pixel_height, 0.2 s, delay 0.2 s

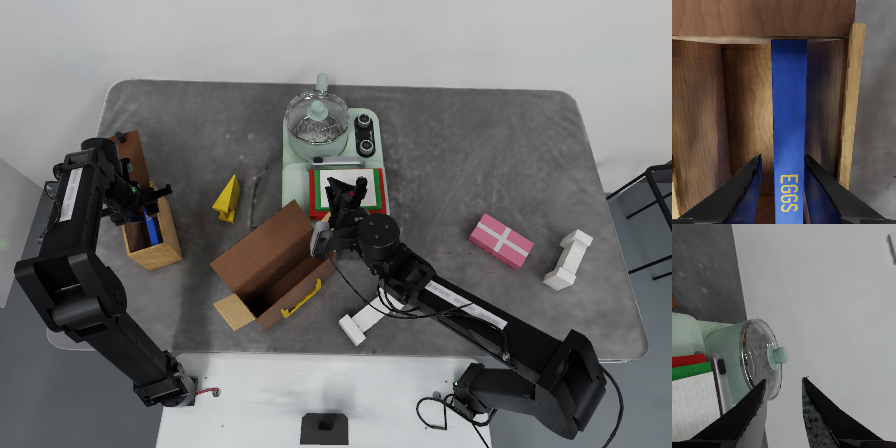R 18 671 360, -46 23 86, 18 -92 34, 19. L -396 846 367, 3 100 9, 93 -6 37, 22. Camera 941, 4 92 39, 100 -4 0

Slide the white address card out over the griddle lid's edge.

R376204236511473494499 L146202157498502502499
